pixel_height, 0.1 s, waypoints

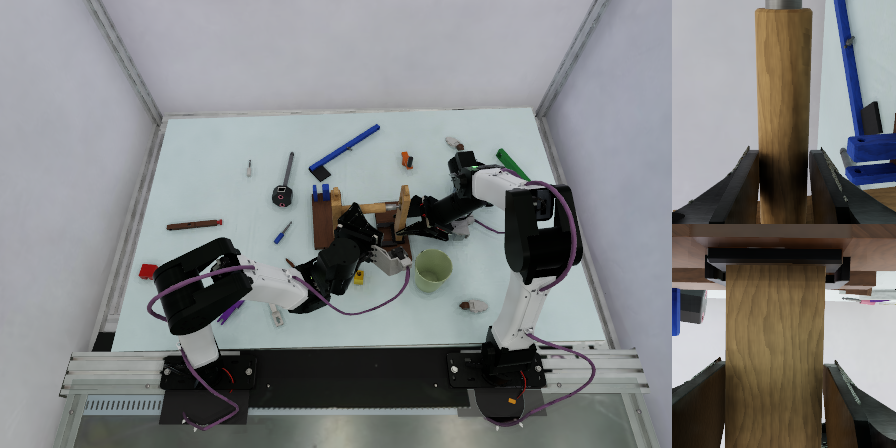R 134 895 513, -68 74 -3, 6 1 -100, 40. L 25 810 496, 45 15 88, 1 98 -18, 22. Camera 961, -2 87 50, 100 3 0

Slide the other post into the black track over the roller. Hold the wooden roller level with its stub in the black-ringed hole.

R398225066499498500460 L358213151500499500478
